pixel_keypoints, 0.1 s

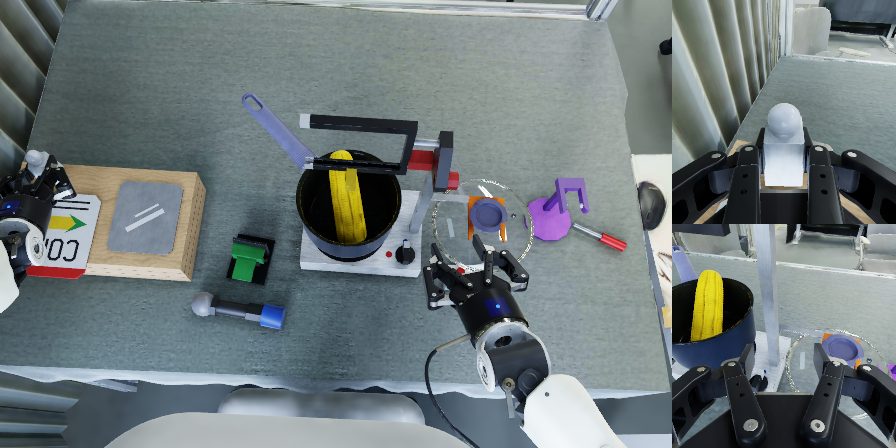R 175 33 830, -18 -65 74, 98 -19 7, 61. L -500 -101 962, -15 -69 71, 99 -16 5, 31. Camera 988, 0 -36 -93

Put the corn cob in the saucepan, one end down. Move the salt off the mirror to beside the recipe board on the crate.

R649626500591542500646526500 L194484502232407503187417501
